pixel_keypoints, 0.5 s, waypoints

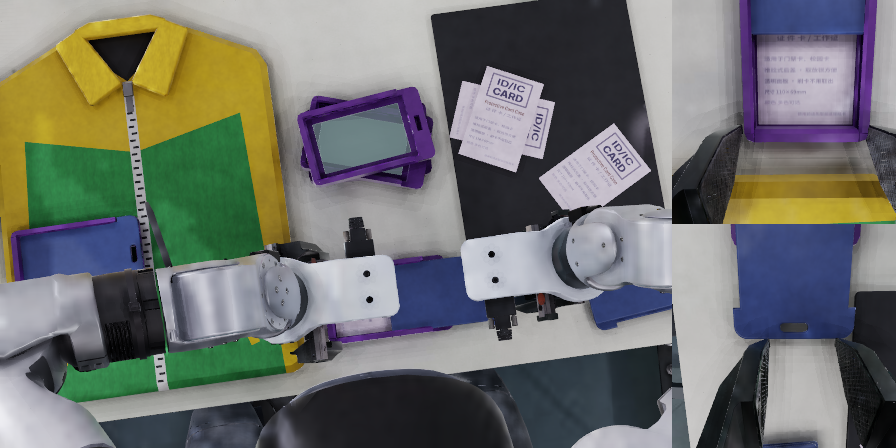R 153 48 975, -35 18 92, -13 -98 15, 36. L -4 71 969, 34 10 94, 13 98 -15, 66. Camera 987, 0 -15 -99

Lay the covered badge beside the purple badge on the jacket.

R739551498674628500666534500 L442616501501684503490562500
